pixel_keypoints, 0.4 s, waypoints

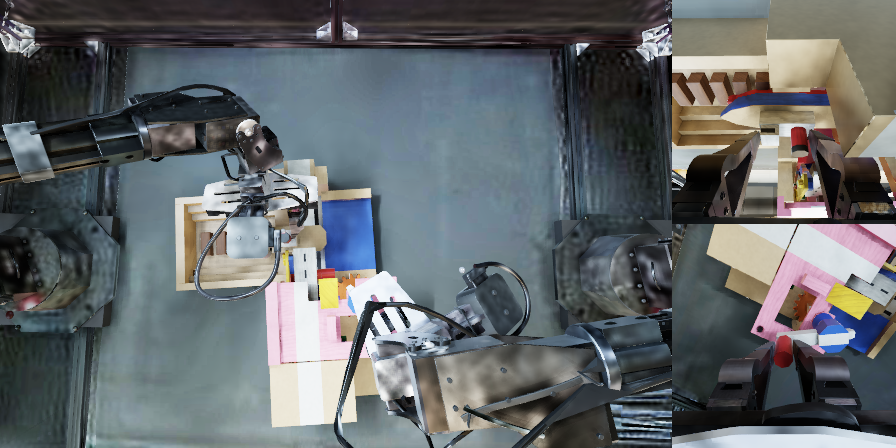R 62 134 465, 0 13 99, -49 -86 11, 16. L -94 16 605, 4 62 79, 100 -6 0, 46. Camera 699, 0 -12 -99

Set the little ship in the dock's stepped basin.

R568698501554677503546655499 L409431502433512502420514502
